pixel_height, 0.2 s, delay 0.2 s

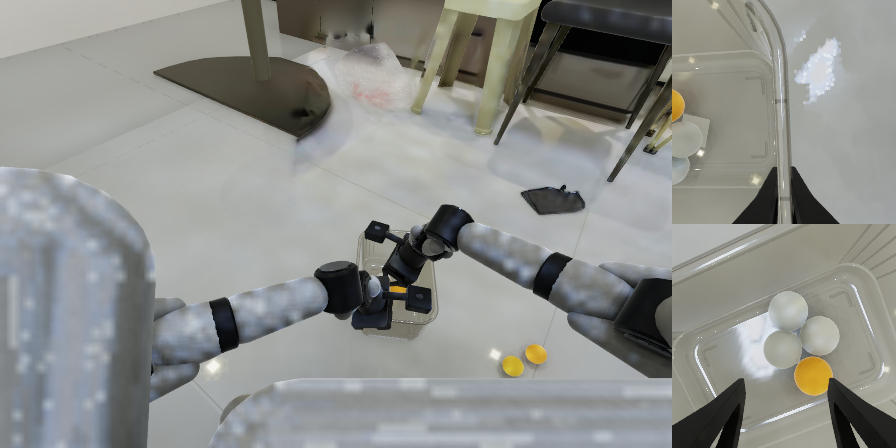R 130 632 449, -31 94 16, 49 2 87, 52. L 96 626 329, 35 94 4, -15 10 -98, 7. Base. Camera 744, 0 72 69, 100 0 0

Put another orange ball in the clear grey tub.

R416257192499512497508 L383321118500500500495
